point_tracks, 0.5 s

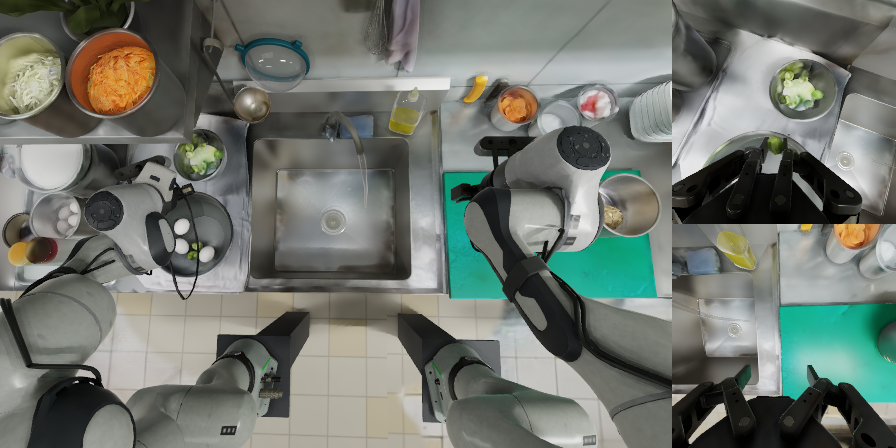R 339 -60 775, 4 12 99, 100 1 -4, 88. L -439 -85 909, -7 -19 98, 94 -35 0, 26. Camera 1018, -5 -12 -99
0: (499.3, 187.8, 0.656)
1: (453.6, 199.3, 0.778)
2: (498.9, 199.5, 0.773)
10: (161.7, 198.5, 0.791)
11: (188.9, 191.1, 0.909)
12: (173.6, 196.7, 0.909)

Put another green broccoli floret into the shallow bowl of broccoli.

10: (187.2, 166.7, 0.869)
11: (204.2, 154.4, 0.975)
12: (195.5, 156.7, 0.976)
